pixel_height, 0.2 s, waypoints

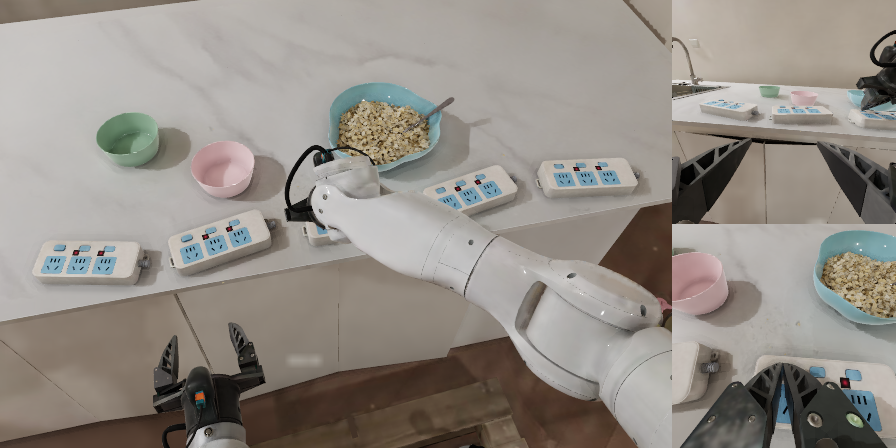R -22 750 575, -15 81 56, 96 -1 27, 0. L -194 744 328, -27 18 95, 96 -3 28, 76. Camera 791, 0 81 58, 100 0 0

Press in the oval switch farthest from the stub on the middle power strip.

R323210033499500500500
